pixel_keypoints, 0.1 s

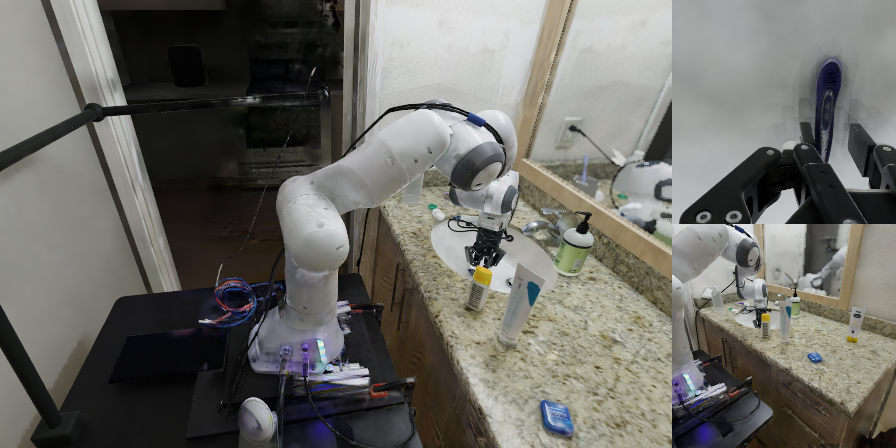R 473 163 1174, -14 95 29, 98 8 20, 32. Camera 625, 0 -86 -52

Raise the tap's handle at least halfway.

R653495490639547495651547492
